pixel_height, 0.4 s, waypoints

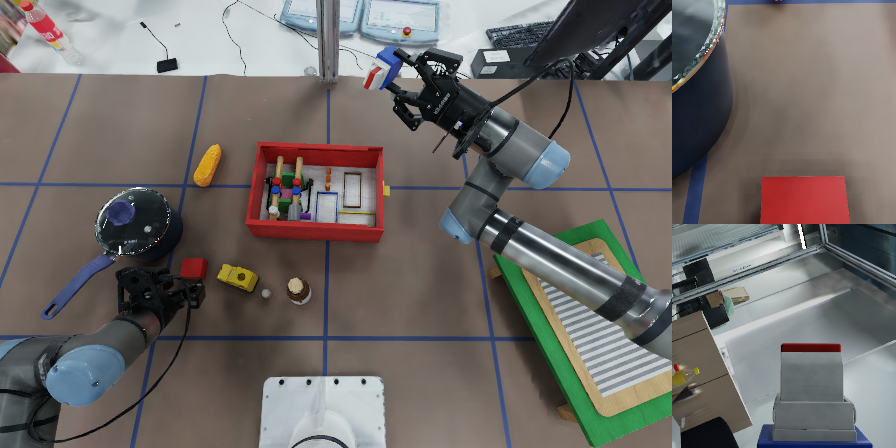R 103 411 444, -83 -15 54, 32 -92 24, 50. L -342 739 136, 1 82 58, 100 0 -2, 63. Camera 788, 1 93 36, 100 -1 0

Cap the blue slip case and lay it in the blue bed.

R392069378500500500461 L193272021500500500501
